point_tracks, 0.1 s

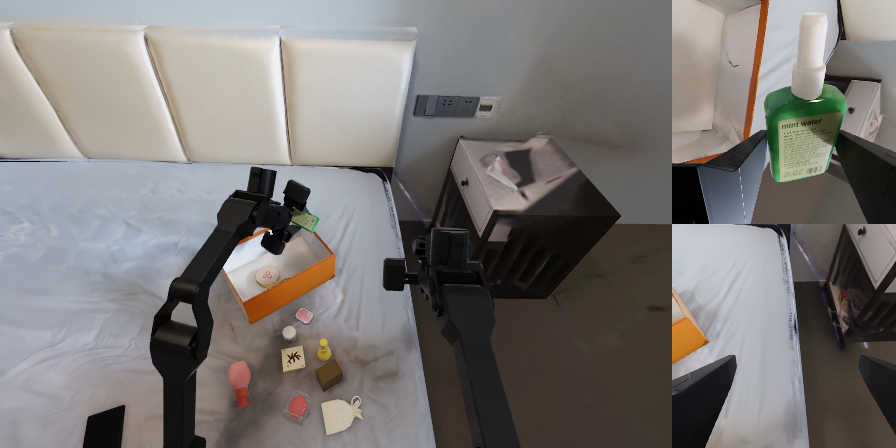R 190 97 691, 6 -8 100, 100 3 -5, 86. L -93 -11 853, 48 5 88, 44 -88 -18, 42. Camera 841, 0 -70 -71
0: (438.0, 283.1, 0.572)
1: (398.9, 267.4, 0.694)
2: (448.2, 269.4, 0.689)
10: (272.3, 216.5, 0.747)
11: (306.3, 209.5, 0.847)
12: (296.7, 229.9, 0.858)

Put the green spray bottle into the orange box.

0: (438.0, 283.1, 0.572)
1: (398.9, 267.3, 0.694)
2: (448.2, 269.4, 0.689)
10: (273.8, 221.8, 0.781)
11: (303.6, 219.2, 0.885)
12: (297.5, 234.3, 0.889)
